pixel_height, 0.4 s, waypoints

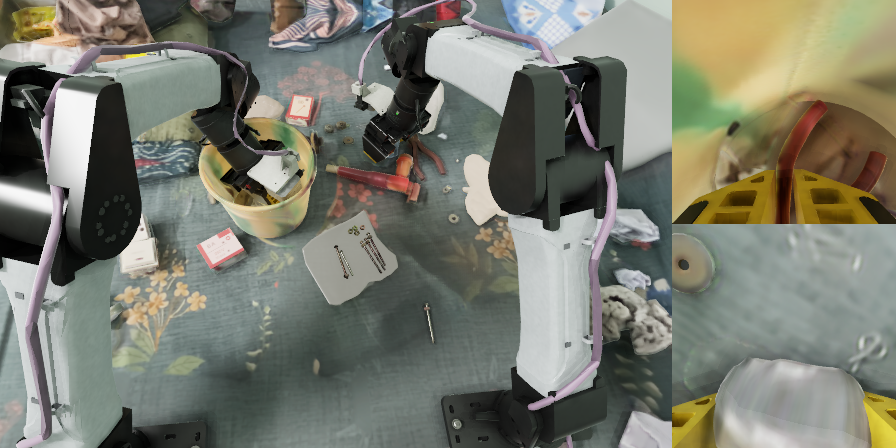R 134 538 453, -10 99 9, 71 1 70, 62. L -70 522 316, 47 85 -23, -58 11 -81, 9. Camera 552, 5 89 45, 100 -6 0

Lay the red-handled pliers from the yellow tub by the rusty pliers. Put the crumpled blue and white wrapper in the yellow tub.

R390131050500500500495 L279191043500500501491
